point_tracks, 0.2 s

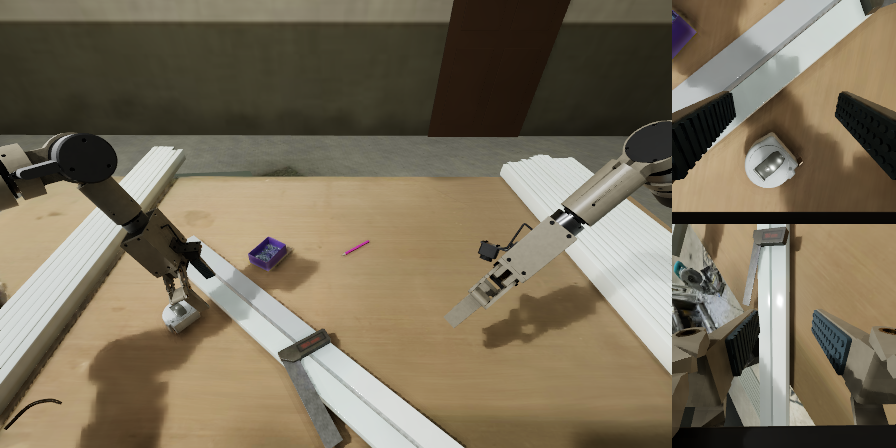R 186 134 483, -59 72 37, 54 0 84, 44. L -248 132 620, 38 72 59, 17 57 -80, 75. Base. Camera 586, 0 -77 -63
0: (523.1, 259.1, 0.438)
1: (454.2, 318.1, 0.456)
2: (463.3, 308.2, 0.509)
10: (165.6, 250.8, 0.549)
11: (204.3, 311.5, 0.582)
12: (211.7, 274.9, 0.658)
base: (0.000, 0.000, 0.000)

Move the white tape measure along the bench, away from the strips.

0: (523.1, 259.1, 0.438)
1: (454.2, 318.0, 0.456)
2: (463.1, 308.3, 0.509)
10: (145.7, 256.7, 0.562)
11: (186.4, 315.0, 0.594)
12: (197.8, 277.4, 0.670)
